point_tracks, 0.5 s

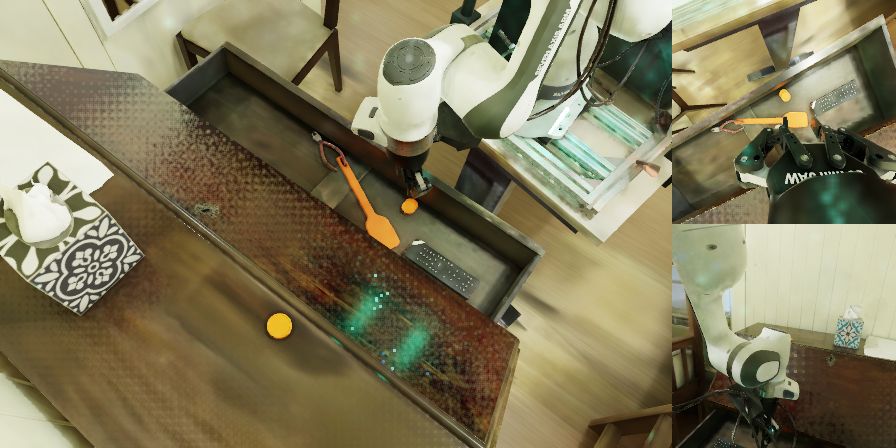R 137 -83 975, 12 37 92, 38 84 -39, 46. Camera 885, 0 -44 -90
0: (407.7, 149.4, 0.865)
1: (399.7, 167.4, 0.988)
2: (414.7, 195.0, 0.962)

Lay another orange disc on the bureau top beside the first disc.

0: (407.5, 168.6, 0.978)
1: (400.1, 183.4, 1.101)
2: (414.1, 208.1, 1.075)
